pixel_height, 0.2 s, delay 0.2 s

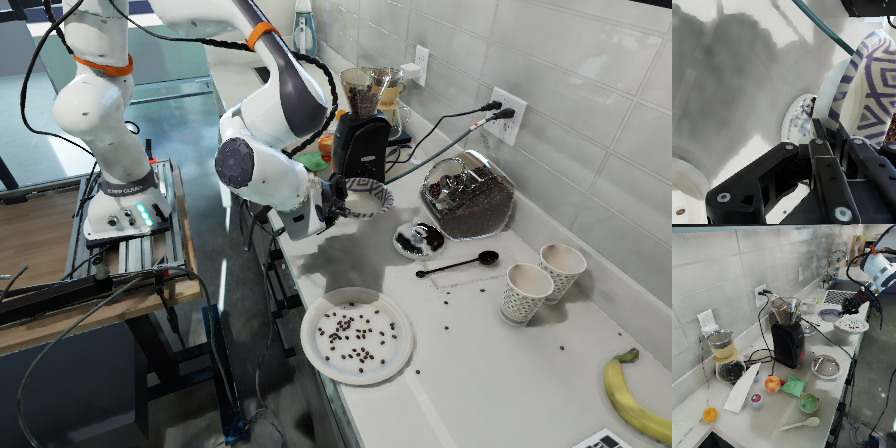R 14 517 661, 46 69 55, 43 -72 55, 11. Camera 686, 0 64 77, 100 0 0

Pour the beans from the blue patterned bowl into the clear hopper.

R337236113503502499499
